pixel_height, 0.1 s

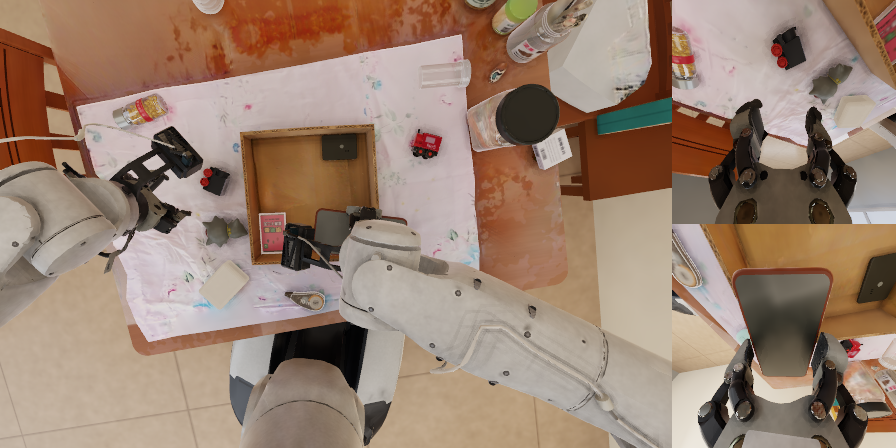R 41 592 -97, -4 100 0, 12 1 99, 83. L -290 592 -35, 3 100 2, 67 0 -74, 56. Camera 706, 0 99 -13, 100 0 0

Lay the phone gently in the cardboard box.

R343231114501489500459 L170201113500500500499
